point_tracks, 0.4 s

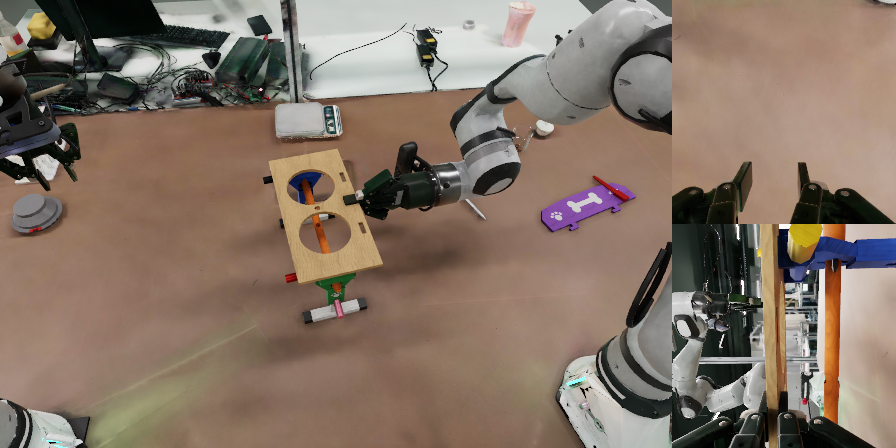R 28 -44 873, -96 18 -19, -4 62 78, 9. L -495 -81 769, 0 62 79, -86 40 -31, 42. Camera 857, 0 -62 -79
0: (405.1, 192.5, 0.896)
1: (350.4, 197.5, 0.861)
2: (349.5, 207.1, 0.884)
10: (19.7, 124.9, 0.674)
11: (40.0, 185.0, 0.759)
12: (77.0, 172.3, 0.778)

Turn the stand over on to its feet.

0: (403.4, 192.5, 0.901)
1: (348.9, 199.4, 0.869)
2: (348.3, 205.8, 0.885)
10: (19.7, 124.8, 0.674)
11: (40.1, 184.9, 0.759)
12: (76.8, 172.2, 0.778)
